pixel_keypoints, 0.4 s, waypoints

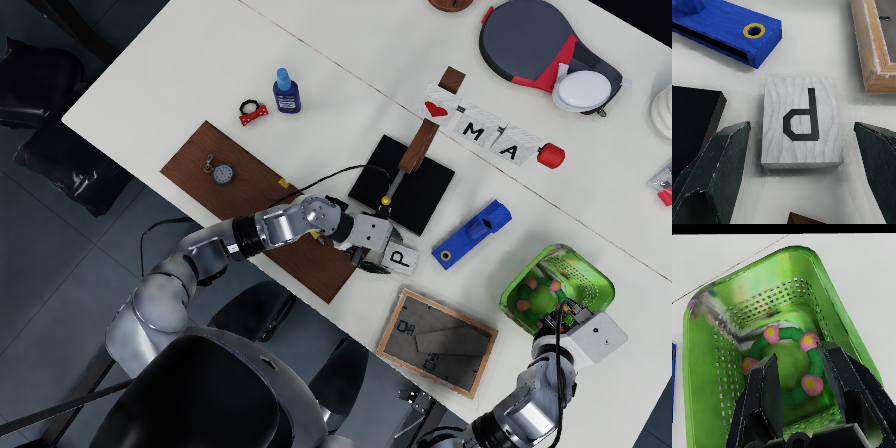R 361 147 732, 54 -39 74, 67 74 -9, 27. L 96 52 817, 79 42 44, -38 91 -19, 58. Camera 833, 0 -22 -98

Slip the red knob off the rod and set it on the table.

R713713410720611414752649402 L464452460498540479521496473
